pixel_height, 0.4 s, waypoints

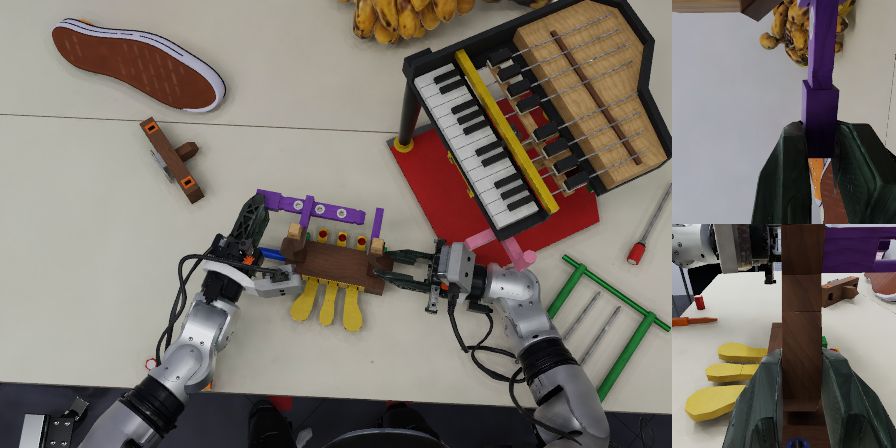R 62 860 223, -98 -1 19, 19 0 98, 18. L -95 808 293, 37 -1 93, 1 100 0, 13. Camera 933, 0 95 31, 100 0 0

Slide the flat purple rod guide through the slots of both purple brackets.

R383265074500500500482 L270203125500500501487
